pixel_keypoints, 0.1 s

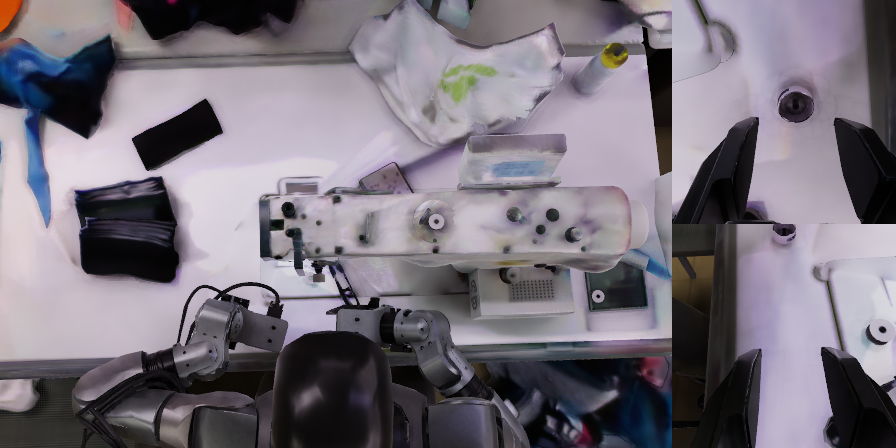R -5 163 1039, -80 6 60, 5 -98 17, 32. L -164 161 1053, 0 17 99, -27 95 -16, 44. Camera 1104, 0 -15 -99

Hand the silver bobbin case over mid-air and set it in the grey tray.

R560654500496673500498628500 L388644500395677500406616500
